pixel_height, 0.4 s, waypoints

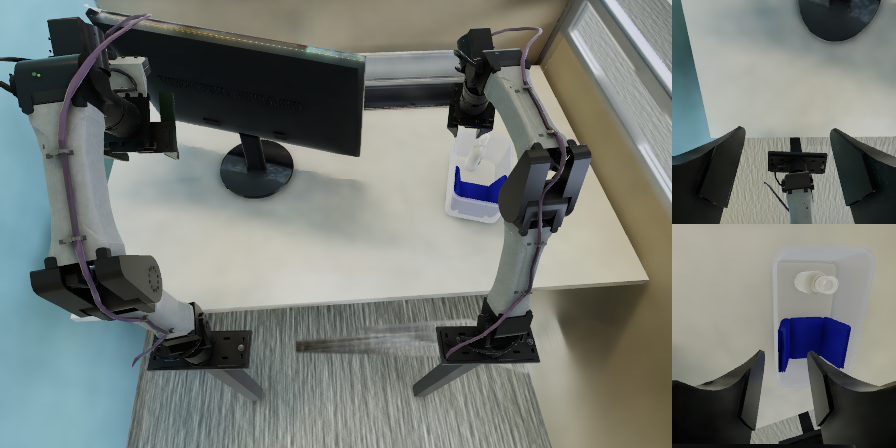R 322 676 657, 23 88 43, 97 -15 -21, 44. L -328 540 465, -2 86 51, 100 0 5, 87. Camera 870, 1 86 51, 100 -2 0

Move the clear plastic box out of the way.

R454158081502499501499
